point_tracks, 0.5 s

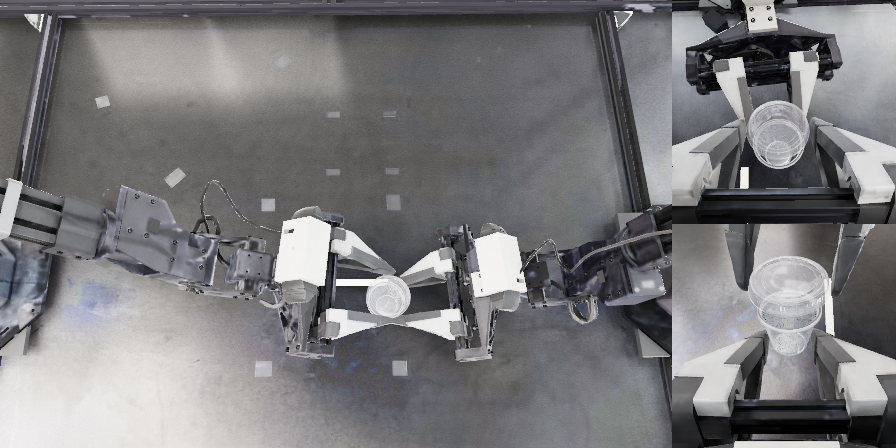R 68 95 721, -94 18 30, -9 -95 31, 32. L 53 78 672, 90 20 38, -7 94 -32, 49. Camera 774, -1 -31 -95
0: (495.4, 288.2, 0.685)
1: (395.4, 325.2, 0.713)
2: (390.4, 282.4, 0.729)
10: (282.9, 276.4, 0.626)
11: (382.6, 325.5, 0.661)
12: (385.7, 264.6, 0.683)

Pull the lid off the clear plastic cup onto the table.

0: (519.0, 316.0, 0.689)
1: (422.8, 361.0, 0.713)
2: (413.0, 320.8, 0.728)
10: (262.1, 259.5, 0.651)
11: (360.3, 303.8, 0.688)
12: (362.1, 248.2, 0.709)
